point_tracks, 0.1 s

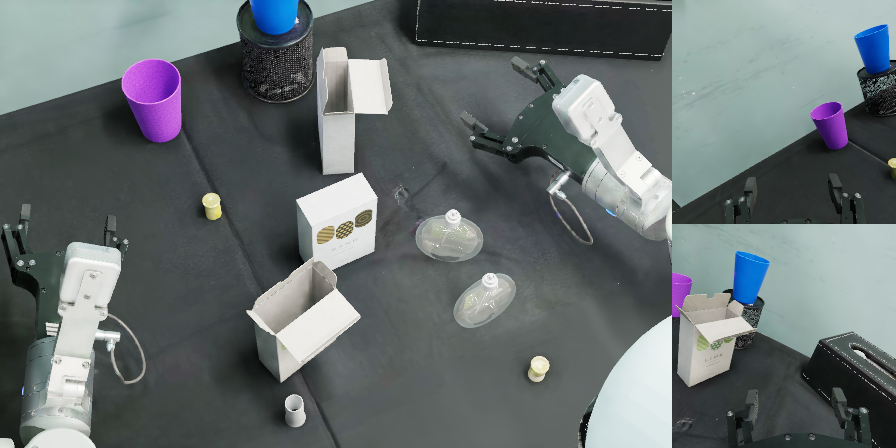R 168 -132 1089, -65 -57 50, 69 -72 7, 70. L -252 2 991, -10 -79 60, 94 13 33, 70. Camera 961, 0 -53 -85
0: (588.1, 159.7, 1.029)
1: (468.9, 127.3, 1.086)
2: (528.5, 65.5, 1.093)
10: (60.1, 335.9, 0.919)
11: (115.4, 232.5, 1.006)
12: (17.5, 220.3, 0.977)

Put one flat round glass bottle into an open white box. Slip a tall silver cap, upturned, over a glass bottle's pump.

0: (592.0, 159.8, 1.027)
1: (475.9, 125.4, 1.085)
2: (524.6, 72.0, 1.091)
10: (60.9, 342.4, 0.916)
11: (105.5, 237.3, 0.999)
12: (34.2, 227.6, 0.978)
